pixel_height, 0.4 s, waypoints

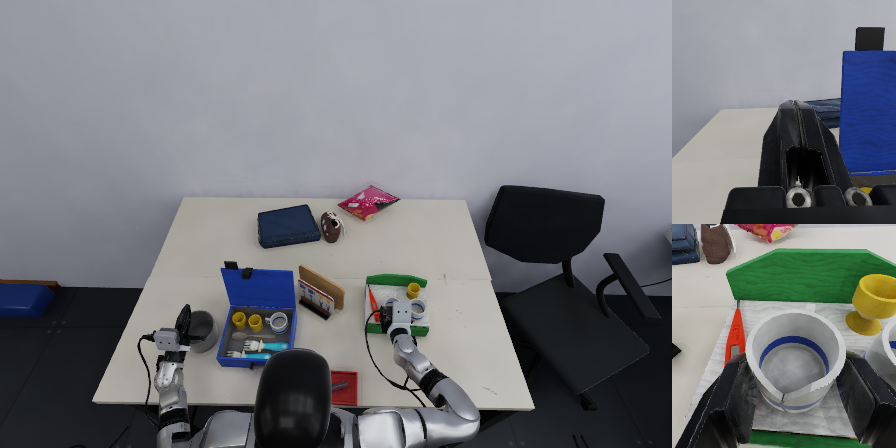R 178 915 467, -4 38 93, 100 1 4, 52. L -385 829 417, 6 -28 96, 100 -1 -7, 0. Camera 1008, 1 75 66, 100 -1 0

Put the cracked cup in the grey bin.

R379303137505473500488 L187309179
